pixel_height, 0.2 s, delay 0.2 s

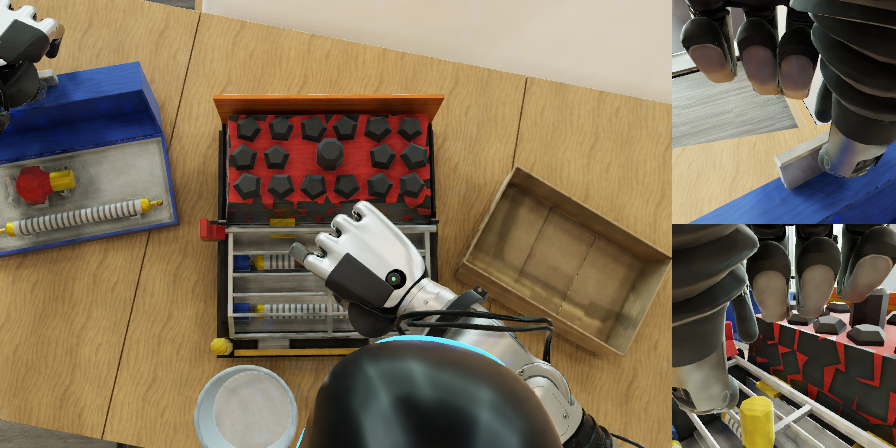R 16 733 71, -31 95 5, 66 25 -71, 35, tips -13 -82 137, -13 -130 139, 0 -89 87, 13 -92 84, 29 -94 79. L -245 733 258, 1 100 0, 22 0 98, 24, tips -7 85 142, -9 122 145, 3 86 87, 16 91 87, 32 92 84. Camera 879, 3 99 16, 100 -3 0

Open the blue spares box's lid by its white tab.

R327274146500500500498t500500500i500500500 L040060134489493502498
